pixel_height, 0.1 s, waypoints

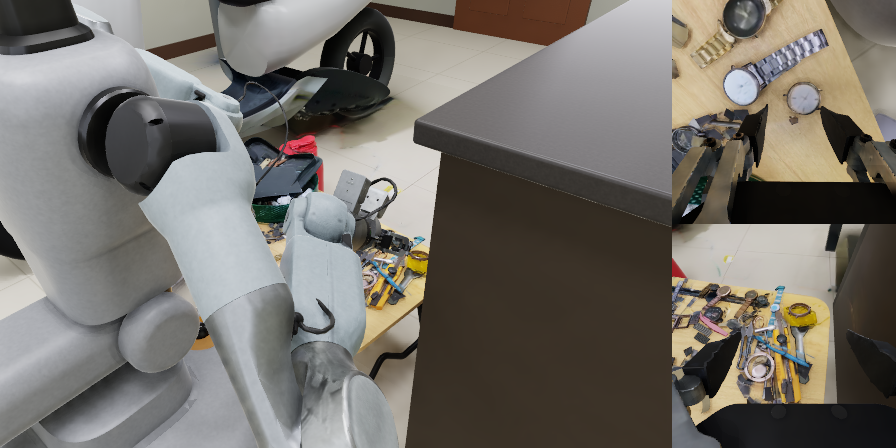R 100 595 829, 43 58 70, 84 2 -54, 92. L -236 714 988, 3 100 -5, -97 1 -23, 49. Camera 752, 0 56 83, 100 0 0

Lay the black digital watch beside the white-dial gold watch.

L262223050502482496488
